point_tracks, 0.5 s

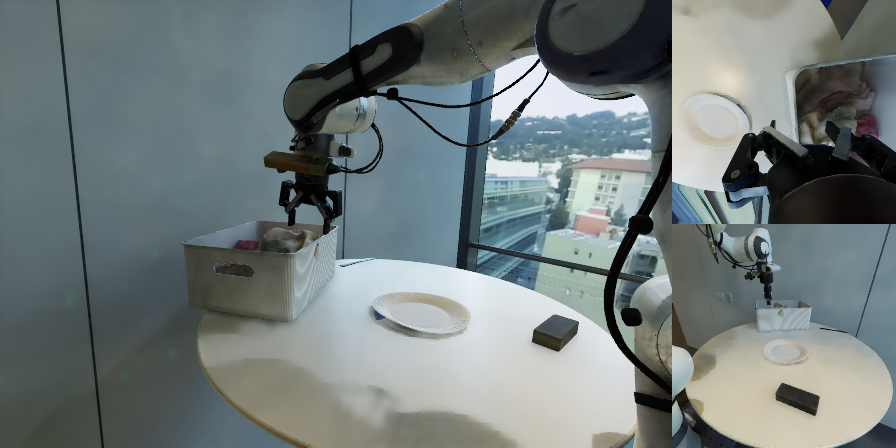R -64 13 769, -9 95 30, -91 -20 37, 87. Camera 339, 3 -99 -16
0: (311.9, 178.6, 0.734)
1: (329.0, 234.7, 0.749)
2: (288.7, 225.0, 0.789)

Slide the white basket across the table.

0: (278.3, 177.7, 0.722)
1: (294.1, 235.5, 0.735)
2: (252.1, 225.3, 0.764)
